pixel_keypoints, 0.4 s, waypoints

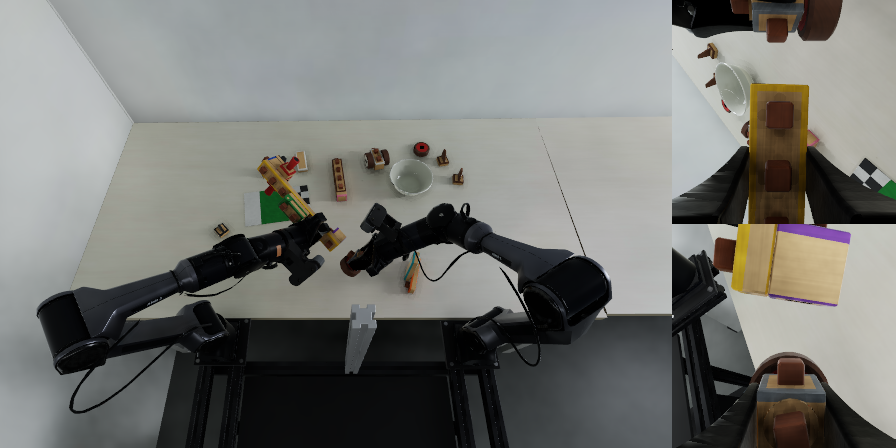R 51 84 835, -73 38 57, 36 -49 79, 31. L -37 21 807, 59 -16 79, -62 55 56, 31. Camera 934, 0 -48 -88

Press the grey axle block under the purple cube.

R559517496515548513518540483 L450529495484514483491509504
